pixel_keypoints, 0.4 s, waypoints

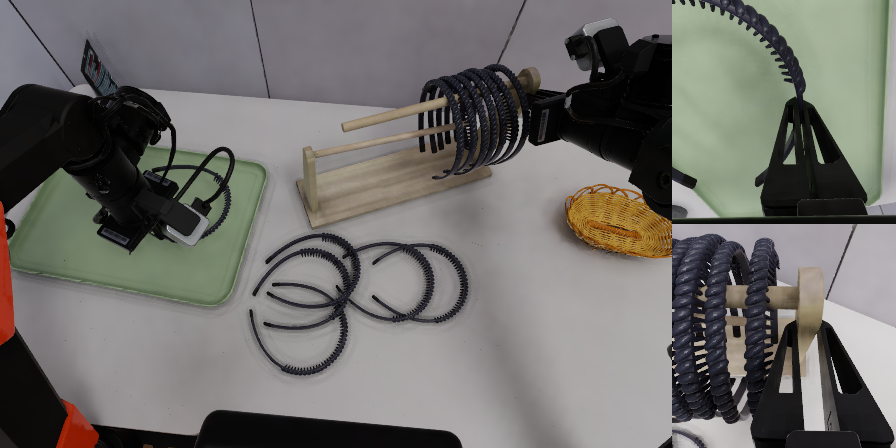R 261 -168 578, -27 -51 82, 95 -28 14, 11. L -256 14 637, 1 44 90, -43 81 -40, 2. Camera 657, 0 -45 -89

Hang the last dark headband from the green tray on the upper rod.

R765354500689313501702308498 L302426492355476506357459498
